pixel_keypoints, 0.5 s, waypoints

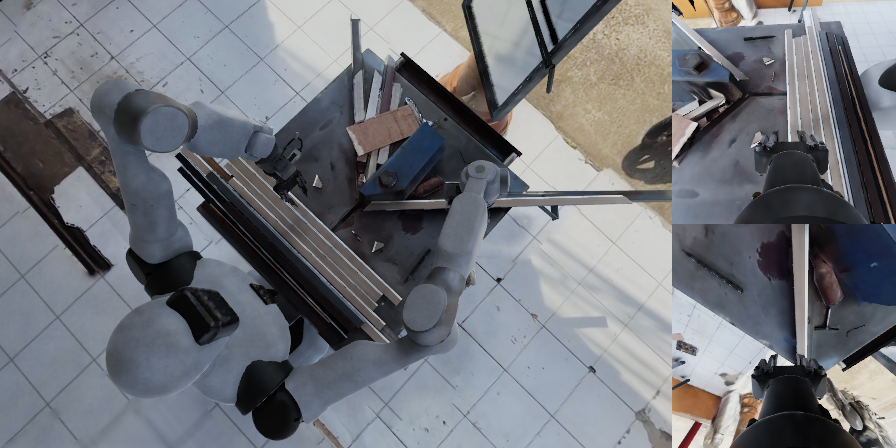R 438 -33 1161, 36 20 91, 6 -98 19, 45. L -109 -74 1209, 31 47 83, -69 71 -14, 42. Camera 1219, 0 -20 -98

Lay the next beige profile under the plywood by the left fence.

R640555484626575494629548492 L449432500
